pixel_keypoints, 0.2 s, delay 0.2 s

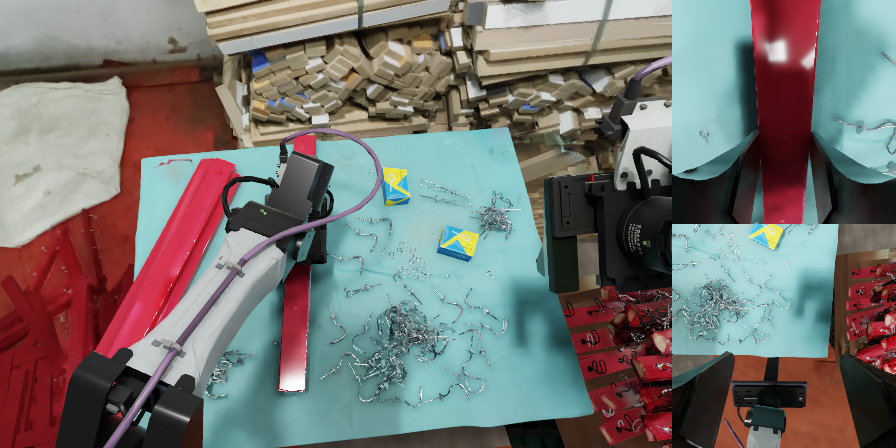R 253 31 479, -5 -11 99, 99 -11 4, 87. L -59 40 769, 1 -4 100, 100 2 -1, 39. Camera 764, -1 -38 -92

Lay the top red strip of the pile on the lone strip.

L456550500490537500437537500
